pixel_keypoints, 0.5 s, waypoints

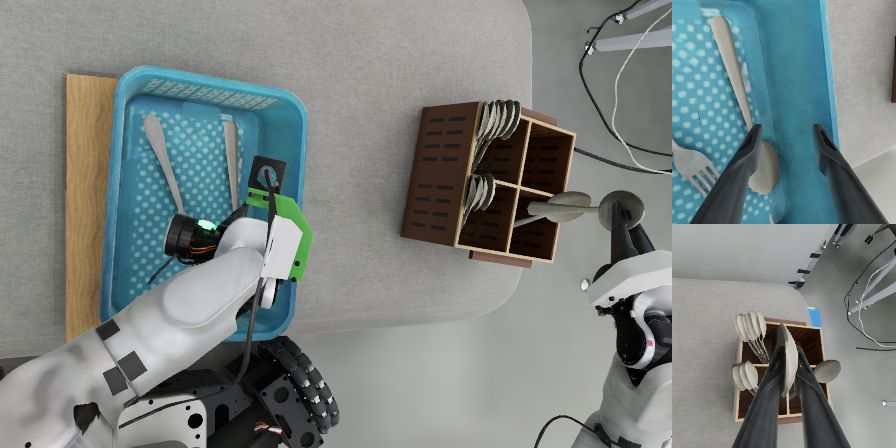R 285 -11 599, 6 -82 57, 96 20 19, 7. L -76 -16 665, 3 -45 89, 97 22 8, 35. Camera 716, 48 4 -88

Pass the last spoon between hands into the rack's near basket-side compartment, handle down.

R834644491790491517806500516 L416560513432473511378466493
